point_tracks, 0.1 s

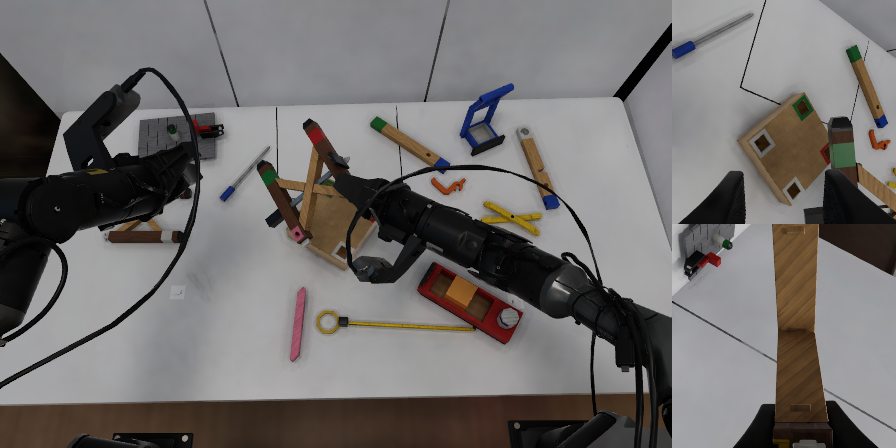R 15 -52 675, -79 -42 45, -45 -10 -89, 18. L -198 -56 641, 33 -20 92, 78 -49 -39, 33. Camera 861, -2 -43 -90
0: (424.5, 222.7, 0.621)
1: (353.3, 188.2, 0.692)
2: (341.3, 183.4, 0.658)
10: (112.3, 193.5, 0.530)
11: (195.6, 169.0, 0.630)
12: (168.2, 190.7, 0.651)

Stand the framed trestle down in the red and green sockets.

0: (424.0, 211.3, 0.619)
1: (360.6, 177.8, 0.699)
2: (354.8, 170.4, 0.683)
10: (56.7, 231.5, 0.513)
11: (138.2, 198.5, 0.622)
12: (103.8, 215.7, 0.634)
